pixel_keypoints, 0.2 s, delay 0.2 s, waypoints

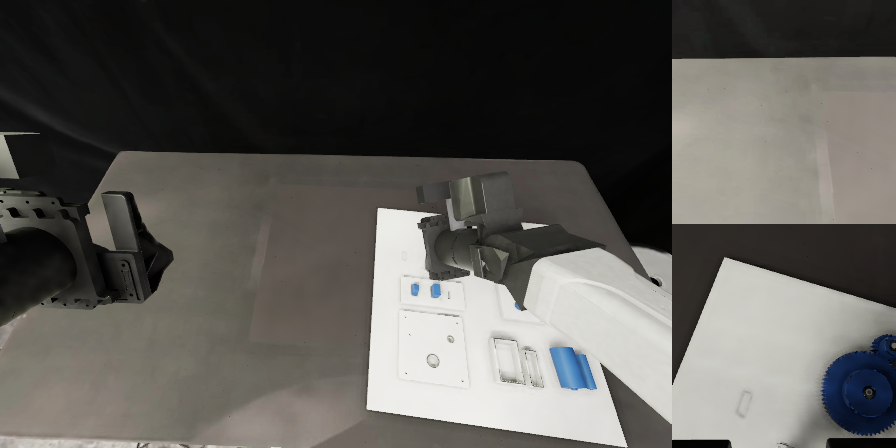R 176 79 521, -9 1 100, 98 -16 9, 10. L -233 40 324, 3 -34 94, 100 3 -3, 74. Camera 533, 0 -52 -85

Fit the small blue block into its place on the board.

R629583519589569516600566514 L185660501339553501259549501
